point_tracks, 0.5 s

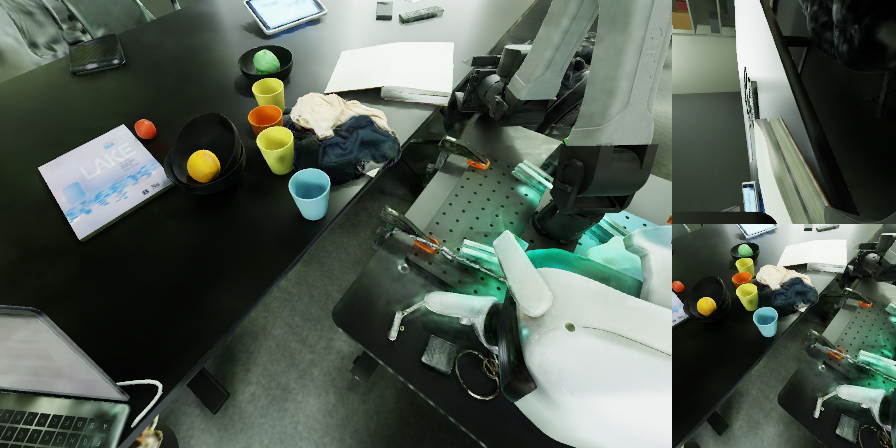R 328 -379 705, 10 -66 75, 3 75 66, 71. Camera 464, -4 -53 -85
0: (475.0, 92.0, 0.615)
1: (467.0, 58.4, 0.675)
2: (457.5, 97.1, 0.735)

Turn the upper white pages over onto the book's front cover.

0: (473.9, 93.9, 0.616)
1: (467.0, 59.9, 0.675)
2: (456.5, 98.5, 0.736)
